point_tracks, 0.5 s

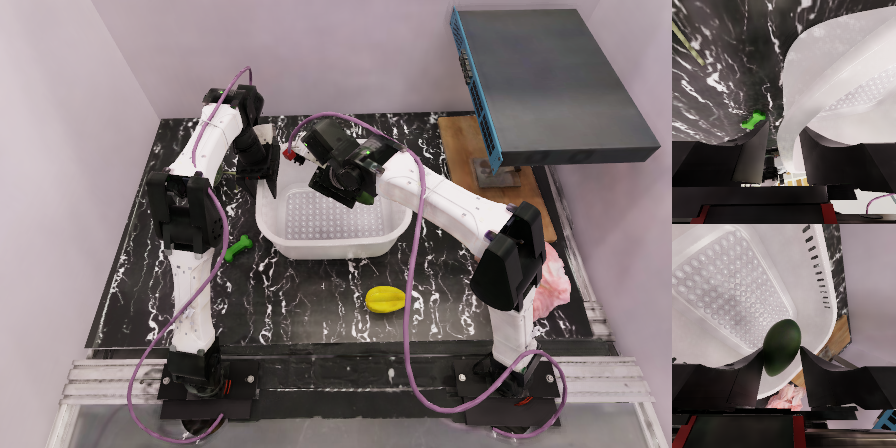R 35 -88 818, -11 -11 99, 48 -88 -4, 54. L -175 -78 913, 16 49 85, 99 -3 -17, 45. Camera 852, -2 -50 -86
0: (362.3, 183.6, 0.700)
1: (344.0, 198.4, 0.820)
2: (360.6, 168.3, 0.817)
10: (245.7, 160.2, 0.810)
11: (276.8, 191.2, 0.907)
12: (251.1, 192.4, 0.918)

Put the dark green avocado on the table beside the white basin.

0: (351.4, 214.9, 0.628)
1: (316.9, 253.7, 0.710)
2: (314.3, 219.9, 0.732)
10: (245.7, 160.3, 0.810)
11: (276.9, 191.2, 0.907)
12: (251.0, 192.5, 0.918)
